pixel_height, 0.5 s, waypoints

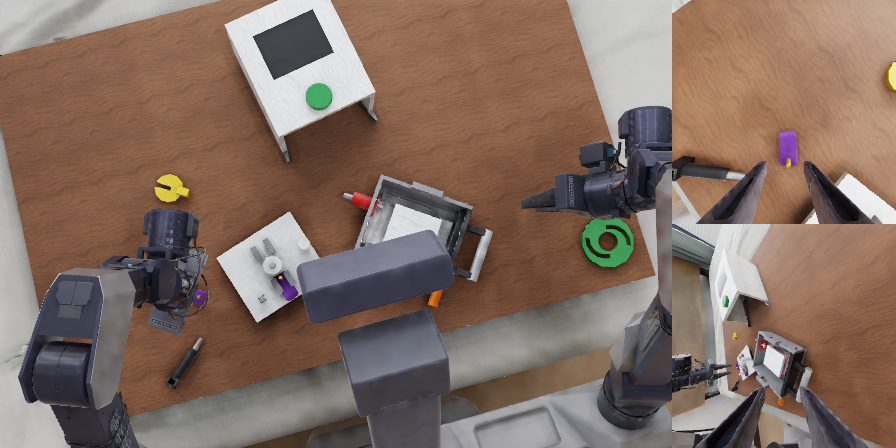R 281 1152 203, -68 73 -1, 73 68 -1, 33. L -224 1263 87, 0 100 0, 31 0 95, 35. Camera 1342, 0 99 15, 100 0 0

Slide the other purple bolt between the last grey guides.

R537205190500500500501 L192295041500500500501
